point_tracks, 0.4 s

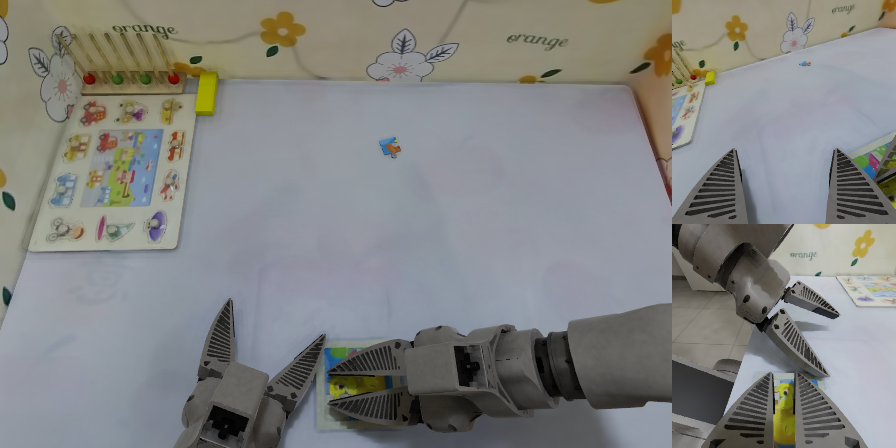R 7 199 519, -76 30 57, -4 -91 42, 27. L -81 134 559, 17 -47 87, 93 36 1, 119. Base. Camera 591, 0 -42 -91
0: (429.1, 378.6, 0.450)
1: (342.4, 408.1, 0.509)
2: (340.7, 367.3, 0.529)
10: (241.3, 402.0, 0.455)
11: (323.7, 344.6, 0.560)
12: (224.4, 307.2, 0.558)
base: (0.000, 0.000, 0.000)

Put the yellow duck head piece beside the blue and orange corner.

0: (428.0, 379.5, 0.454)
1: (342.2, 408.9, 0.513)
2: (340.4, 368.4, 0.533)
10: (241.3, 403.8, 0.458)
11: (322.7, 347.6, 0.564)
12: (224.2, 310.1, 0.562)
base: (0.000, 0.000, 0.001)
